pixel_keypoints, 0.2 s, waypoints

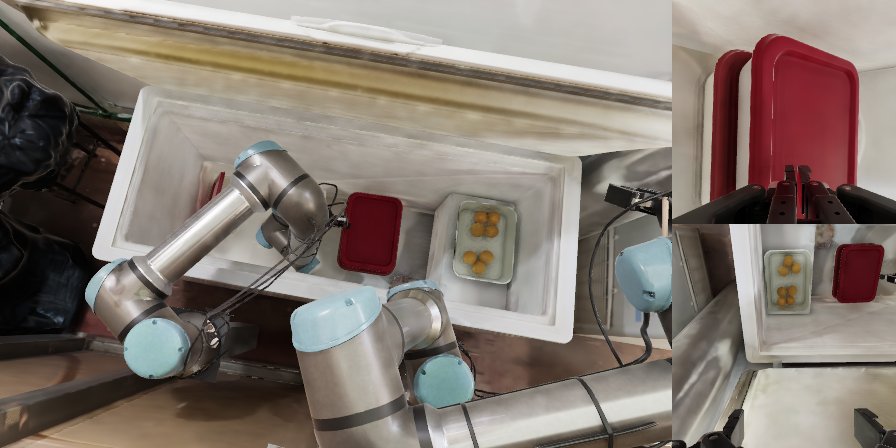R 500 -49 728, 8 -26 96, -98 -17 3, 87. L 37 5 1550, 65 22 73, 75 -5 -66, 6. Camera 1748, 0 -21 -98

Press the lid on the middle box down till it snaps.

L517487484529505500525504493
